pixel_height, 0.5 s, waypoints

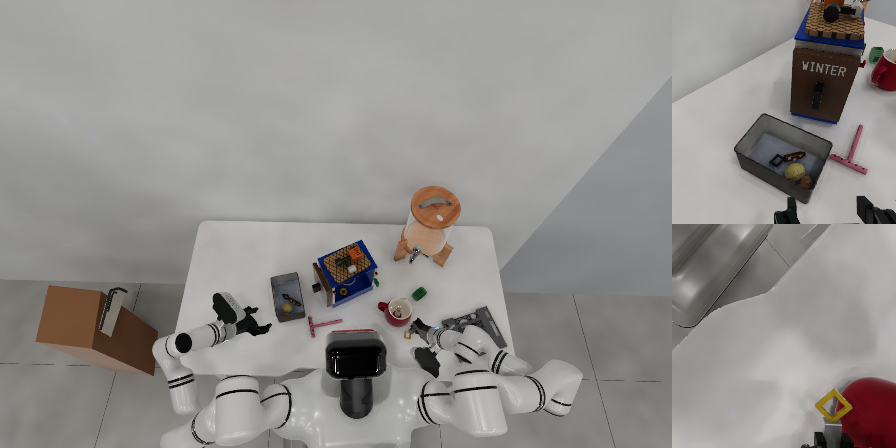R 267 1346 372, -22 89 40, -57 -45 69, 16. L -234 1236 373, 47 77 43, 68 0 -74, 62. Camera 1396, 0 87 50, 100 0 0

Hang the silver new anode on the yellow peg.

R402334068500552545484
